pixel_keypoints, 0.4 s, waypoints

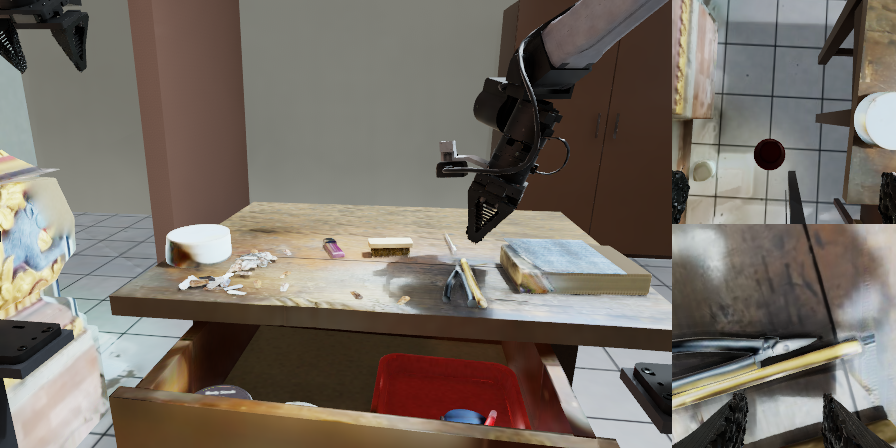R 212 11 718, -33 88 34, 43 -18 88, 39. L -425 -240 713, 5 71 70, 99 4 -10, 94. Camera 287, 0 -96 -29

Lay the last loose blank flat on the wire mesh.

R626378499585493508596478512 L174137500
